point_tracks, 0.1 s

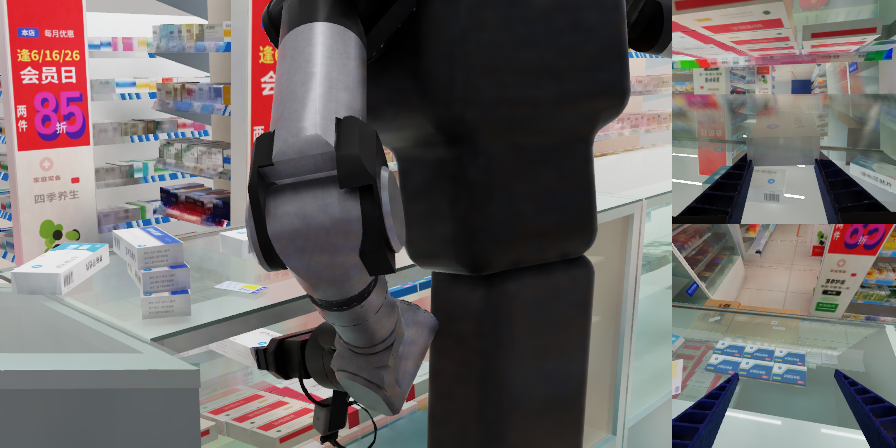R 343 -228 1496, -68 44 59, 58 -18 80, 103. L -90 177 1132, -55 13 83, -82 14 -56, 60. Camera 297, 0 -98 -21
0: (570.6, 68.5, 1.425)
1: (503.4, 105.7, 1.447)
2: (529.1, 101.8, 1.545)
10: (317.4, 347.3, 1.033)
11: (248.9, 353.6, 1.110)
12: (297.2, 340.7, 1.155)

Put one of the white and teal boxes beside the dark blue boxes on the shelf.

10: (330.1, 352.8, 1.008)
11: (270.7, 353.8, 1.100)
12: (318.8, 343.4, 1.132)
